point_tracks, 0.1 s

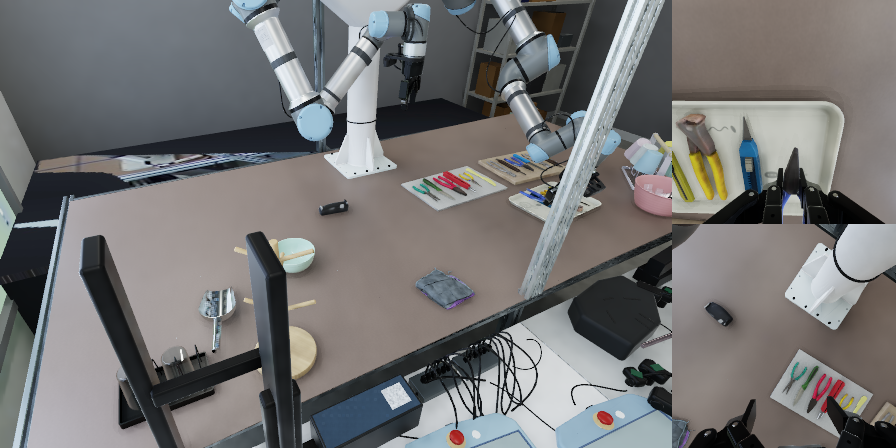R 263 -428 1395, 0 83 56, 49 -49 72, 88. L 804 -84 1439, -17 61 78, -87 28 -41, 21. Camera 789, 0 -83 -56
0: (411.8, 72.4, 1.327)
1: (402.7, 110.9, 1.356)
2: (413.0, 102.9, 1.434)
10: (569.6, 179.6, 1.346)
11: (545.7, 203.2, 1.430)
12: (552.7, 200.5, 1.447)

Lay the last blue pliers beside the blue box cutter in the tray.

0: (411.8, 72.4, 1.327)
1: (402.7, 110.9, 1.356)
2: (413.0, 103.0, 1.434)
10: (570.4, 179.4, 1.344)
11: (548.3, 202.5, 1.433)
12: (551.7, 201.1, 1.441)
